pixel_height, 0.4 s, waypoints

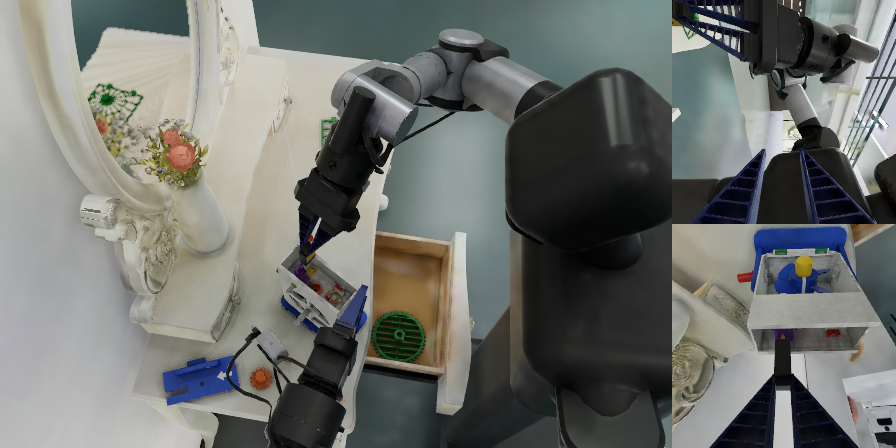R -49 860 440, -34 87 -35, 77 4 -64, 16. L 37 750 304, 35 0 94, 0 -100 0, 36. Camera 1124, 0 87 49, 100 0 0

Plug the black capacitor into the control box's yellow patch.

R309255235500500500484 L361296375500500500499
